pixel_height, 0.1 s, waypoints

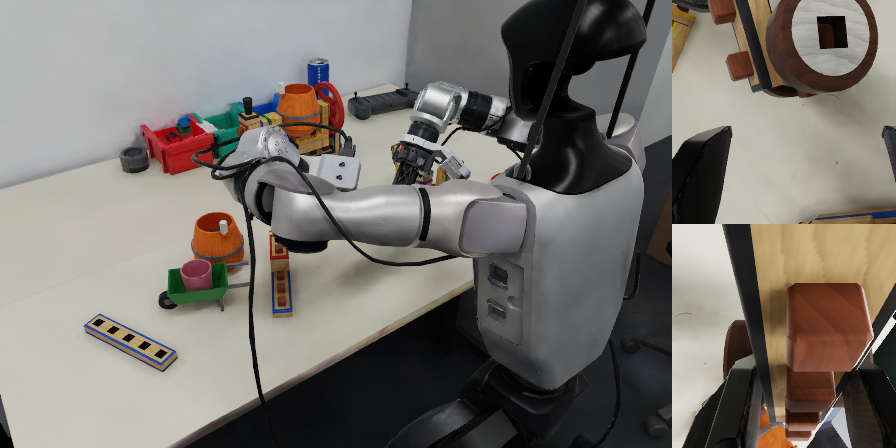R 95 479 751, -36 74 -56, -16 -64 -75, 31. L 3 466 720, 56 76 33, -21 51 -83, 65. Camera 625, 0 57 82, 100 0 0

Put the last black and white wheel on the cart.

R400203148525474515469 L337209159500499500501
